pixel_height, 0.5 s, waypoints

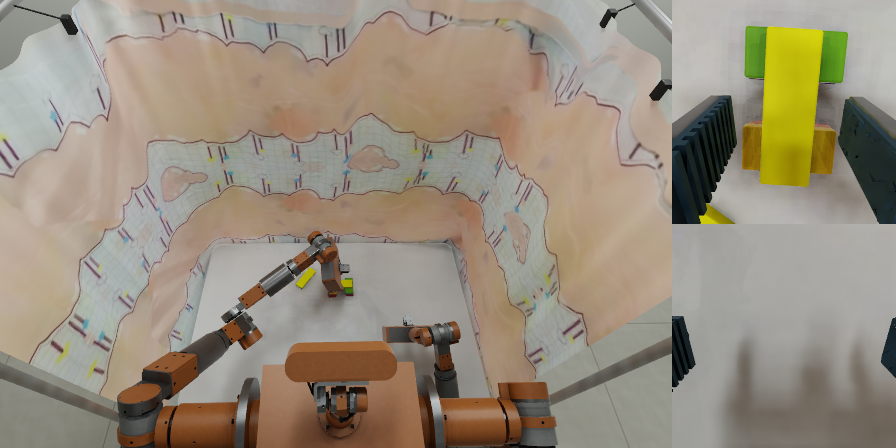R 234 1249 448, -1 93 38, 100 0 2, 87. L 27 1265 641, 26 97 2, 8 0 -100, 48. Camera 1336, 1 82 57, 100 -1 0

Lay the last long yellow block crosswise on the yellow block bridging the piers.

R404332087500500500501 L317272076500431499501
